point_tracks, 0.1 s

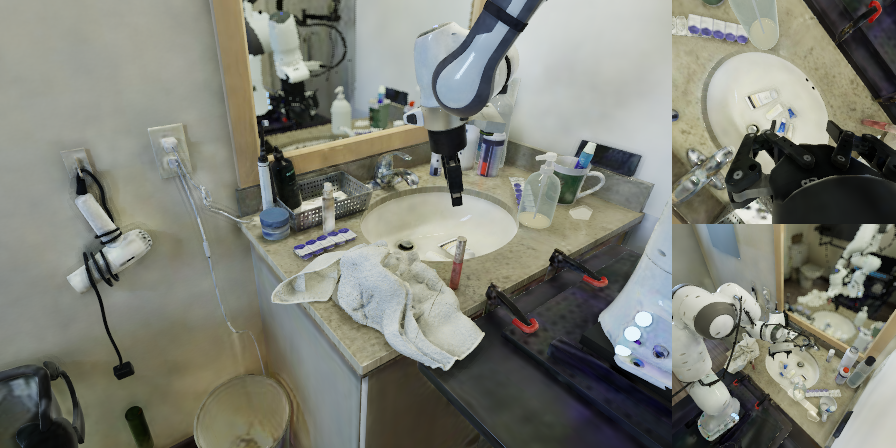R 264 -63 878, 26 83 50, -13 54 -83, 88. Camera 503, -1 -86 -51
0: (448.5, 145.5, 0.818)
1: (451.9, 184.5, 0.923)
2: (457.8, 207.8, 0.833)

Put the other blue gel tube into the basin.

0: (448.7, 145.0, 0.818)
1: (452.3, 185.5, 0.920)
2: (458.6, 207.4, 0.829)
